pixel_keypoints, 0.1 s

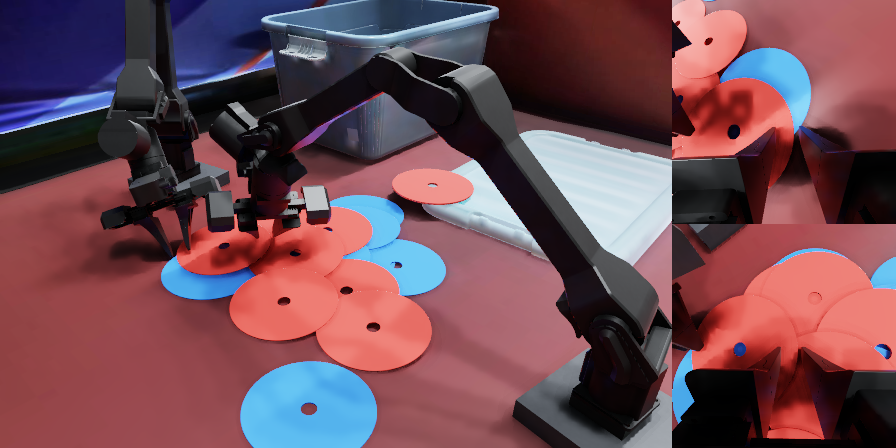R -115 14 929, -17 53 83, 97 -8 24, 23. L -255 36 918, 33 94 3, -94 33 -8, 26. Camera 499, 0 -87 -49

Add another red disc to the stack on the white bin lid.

R436450500415514499444511501 L318429500331539501356527500
